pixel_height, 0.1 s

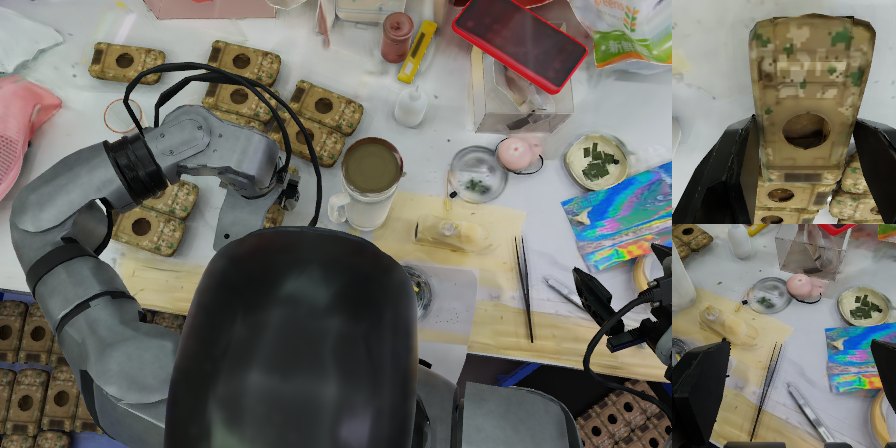R 283 569 106, -26 56 78, 95 3 30, 80. L -85 699 218, 1 100 9, -95 -1 30, 50. Camera 743, 0 97 25, 100 0 0

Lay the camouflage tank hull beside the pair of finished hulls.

L268193063499500499488
